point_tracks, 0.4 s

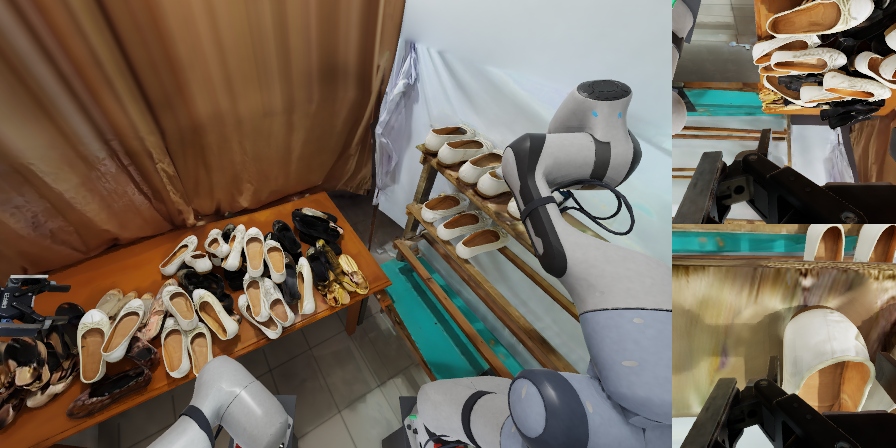R 510 -61 734, 23 46 86, -52 -69 51, 75. L -639 191 655, 59 23 77, -51 -64 58, 88. Camera 1092, 3 -68 -73
0: (544.8, 174.0, 0.630)
1: (541.8, 213.2, 0.710)
2: (510.9, 190.3, 0.758)
10: (-8.9, 303.9, 0.562)
11: (70.8, 286.4, 0.686)
12: (68.3, 322.9, 0.623)

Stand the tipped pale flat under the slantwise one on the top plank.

0: (543.2, 157.9, 0.555)
1: (539.9, 204.0, 0.633)
2: (505.7, 179.3, 0.682)
10: (-8.9, 303.9, 0.562)
11: (70.8, 286.5, 0.686)
12: (68.4, 323.0, 0.624)
